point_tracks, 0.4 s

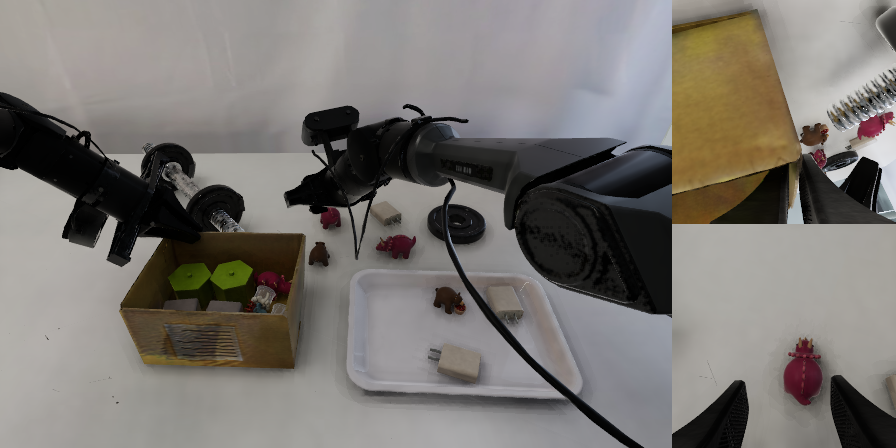R -10 -44 688, -26 16 95, 92 -26 30, 48. L -195 10 592, 67 48 57, 5 -80 60, 6. Camera 457, -1 -80 -60
0: (352.9, 174.9, 0.574)
1: (309.0, 201.1, 0.678)
2: (349.6, 190.3, 0.698)
10: (101.0, 183.7, 0.524)
11: (191.1, 224.0, 0.600)
12: (186.2, 239.7, 0.584)

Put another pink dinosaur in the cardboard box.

0: (356.7, 175.0, 0.581)
1: (313.0, 197.3, 0.687)
2: (354.7, 188.5, 0.706)
10: (101.2, 183.8, 0.524)
11: (190.8, 225.5, 0.599)
12: (186.8, 238.4, 0.586)
